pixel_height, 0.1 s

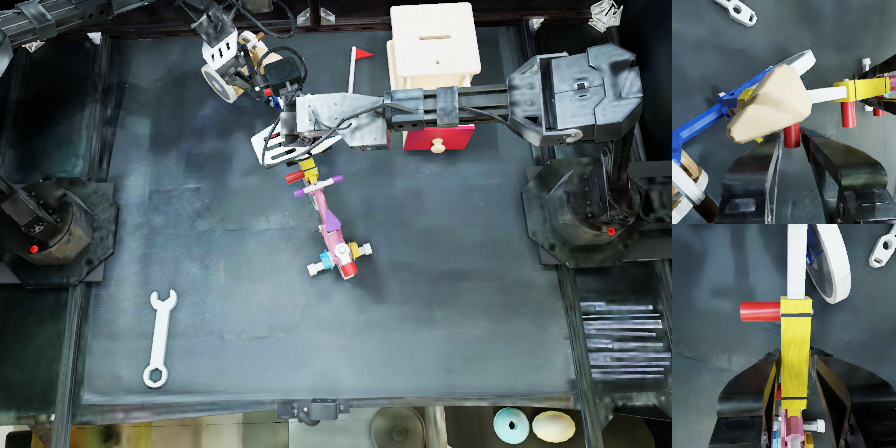R -64 790 381, -13 95 28, 92 2 38, 21. L -140 778 487, 54 79 -30, 25 -49 -83, 13. Camera 914, -1 95 30, 100 1 0

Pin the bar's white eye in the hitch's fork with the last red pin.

R302151124500499500479 L260090137499499500487
